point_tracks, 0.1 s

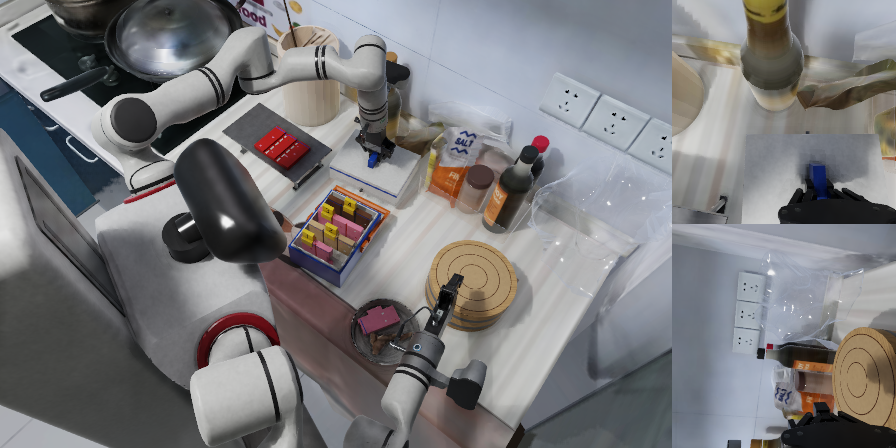R 222 102 901, 48 -68 55, 9 66 74, 0. L 94 -160 1153, 10 38 92, 87 42 -27, 14. Camera 978, 0 -54 -84
0: (433.0, 332.5, 0.835)
1: (458.1, 276.6, 0.894)
2: (457.0, 282.9, 0.908)
10: (374.4, 126.6, 1.042)
11: (382.6, 158.0, 1.148)
12: (369.6, 152.5, 1.157)

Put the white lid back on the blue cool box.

0: (433.0, 299.9, 0.849)
1: (454.0, 253.4, 0.926)
2: (454.7, 261.7, 0.936)
10: (376.1, 107.1, 0.995)
11: (382.0, 140.4, 1.103)
12: (374.0, 137.1, 1.109)
